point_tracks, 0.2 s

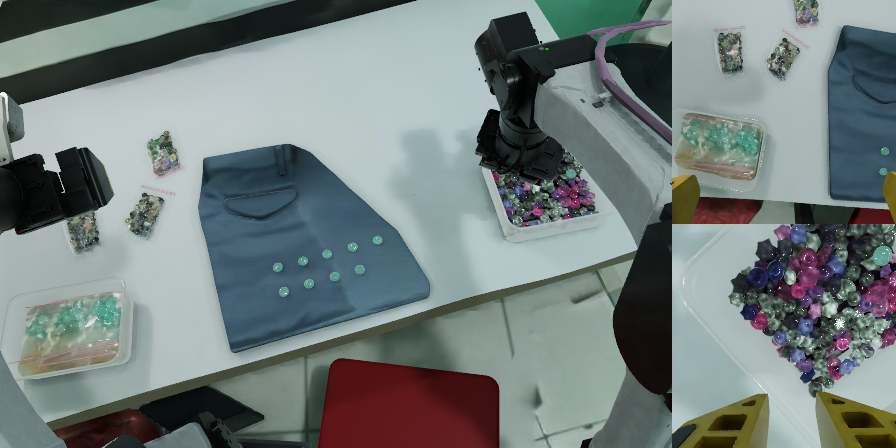R 245 -77 692, 24 24 94, 88 36 -32, 23. L -305 -21 529, -5 1 100, 94 -34 5, 94. Camera 725, -12 -45 -88
0: (523.2, 131.7, 0.579)
1: (498.3, 162.8, 0.699)
2: (529.5, 173.0, 0.685)
10: (-30.7, 196.4, 0.409)
11: (99.2, 186.1, 0.532)
12: (-6.0, 222.5, 0.526)

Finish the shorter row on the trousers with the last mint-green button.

0: (565.6, 109.4, 0.582)
1: (541.8, 143.8, 0.701)
2: (569.7, 159.7, 0.683)
10: (-30.8, 196.6, 0.409)
11: (99.2, 186.2, 0.532)
12: (-6.0, 222.8, 0.526)
